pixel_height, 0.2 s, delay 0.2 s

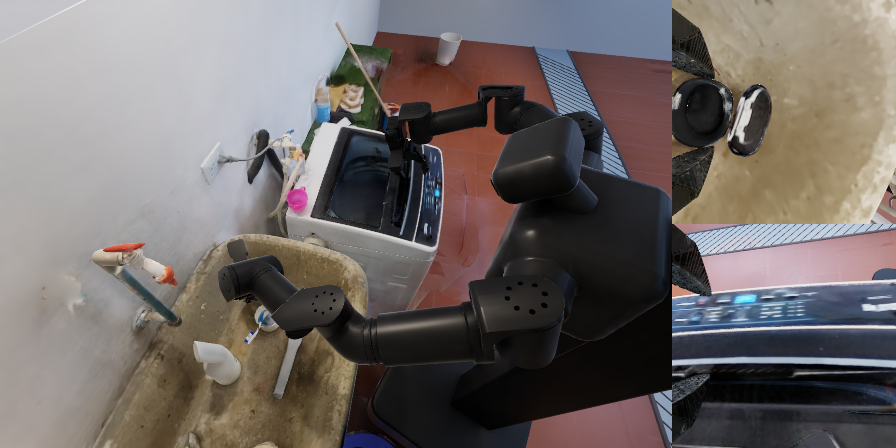R 313 878 911, 46 89 1, -85 44 27, 74. L -259 968 476, -10 91 40, 93 -6 36, 66. Camera 1018, 0 79 61, 100 0 0

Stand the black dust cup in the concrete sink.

R415179128500500500499 L258287050500500501525
